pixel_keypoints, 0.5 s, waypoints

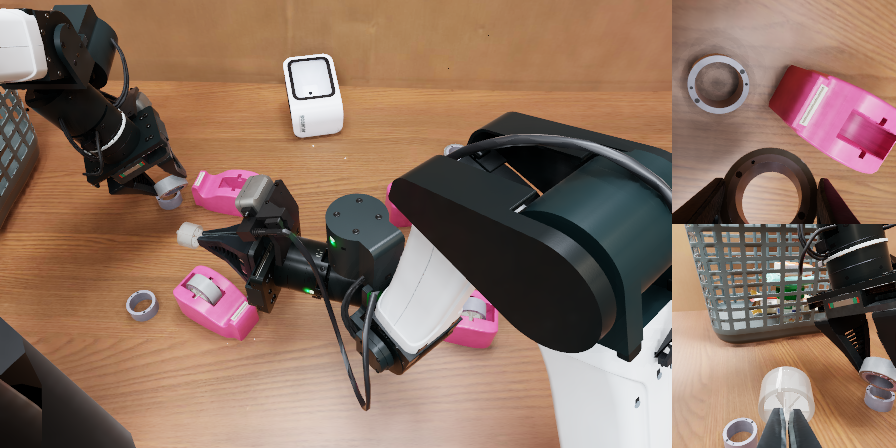R -139 20 528, -96 -22 19, 29 -74 61, 3. L -228 -59 642, 32 42 85, 87 -49 -8, 41. Camera 545, 0 -63 -78

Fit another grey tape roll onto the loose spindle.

R477565500371536503378518498 L234349392330434396301487350
